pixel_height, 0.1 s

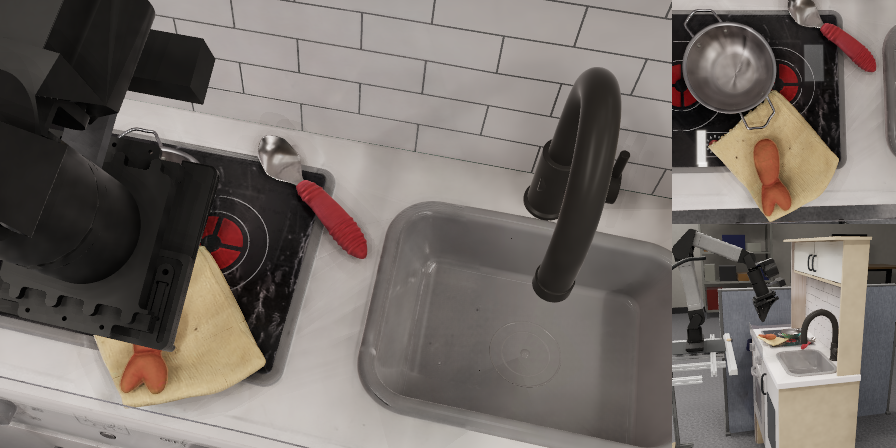R -127 454 213, 10 93 35, 97 -1 -24, 52. Camera 632, 0 85 53, 100 0 0

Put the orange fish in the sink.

R119359165492499503499
